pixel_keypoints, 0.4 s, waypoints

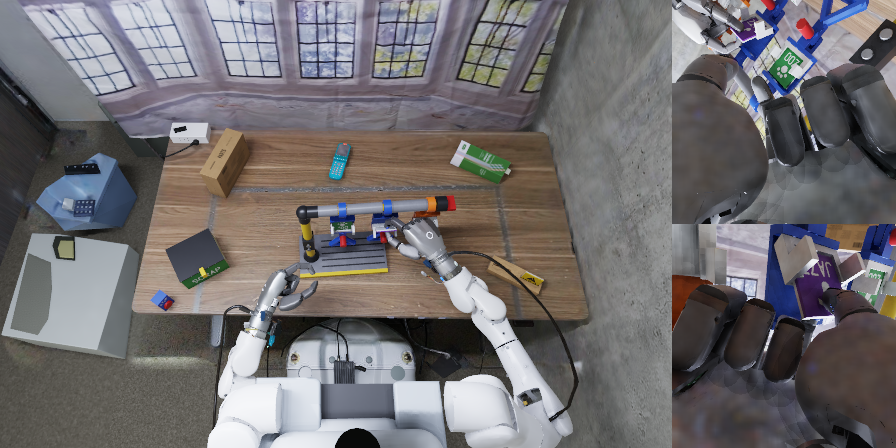R 140 16 1239, -72 -18 67, -5 98 22, 3, tips -45 -154 233, -44 -165 232, -21 -141 139, -5 -146 136, 10 -155 126. L -59 145 1182, 93 -18 31, -29 -89 36, 18, tips -44 149 225, -44 175 224, -19 148 133, 3 148 132, 18 157 122. Camera 1387, -2 -43 -90

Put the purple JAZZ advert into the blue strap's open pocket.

R586521500550499499549518501t497506503i498495502 L445584500487563507490587506t500501500i500499500
